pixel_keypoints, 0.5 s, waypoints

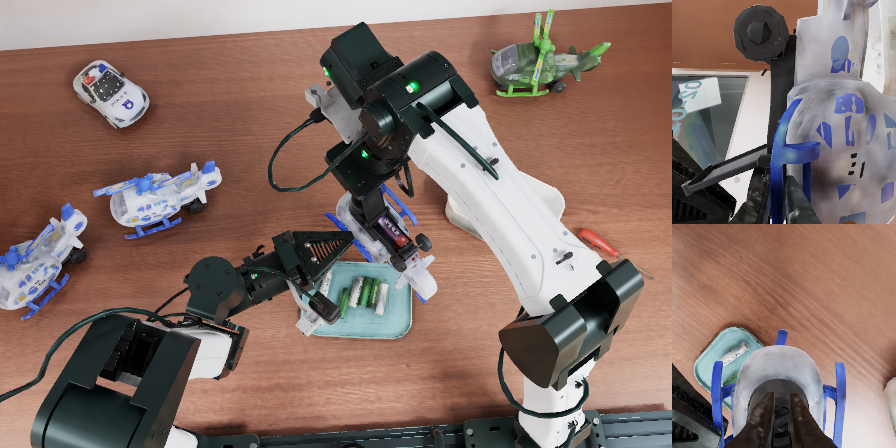R 28 -65 729, -20 22 95, 76 -58 29, 6. L 12 23 751, 91 -41 10, 3 30 95, 6. Camera 900, 0 -32 -95

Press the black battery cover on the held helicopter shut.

R595446443550487452563472451 L428582500509529497508523504
